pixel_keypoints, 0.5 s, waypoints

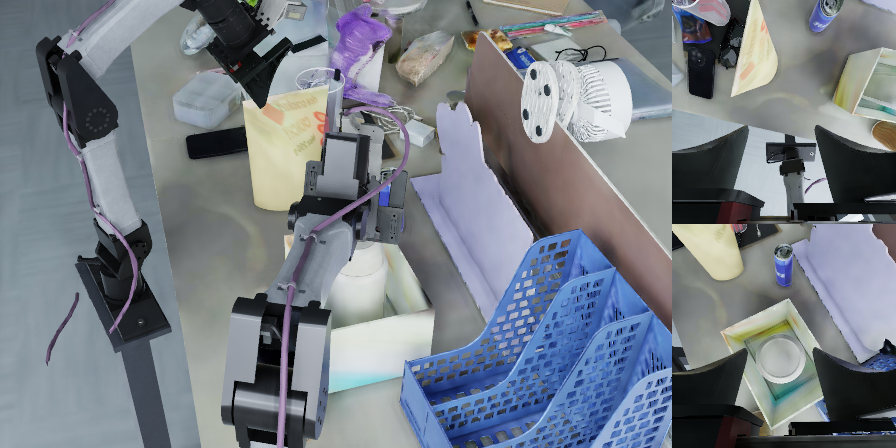R 31 -6 1242, 18 -16 97, 98 12 -16, 87. L -139 -225 1393, 42 52 75, 50 55 -67, 87. Camera 1034, 0 -76 -65

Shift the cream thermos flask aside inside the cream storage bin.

R507541505485510504557524505
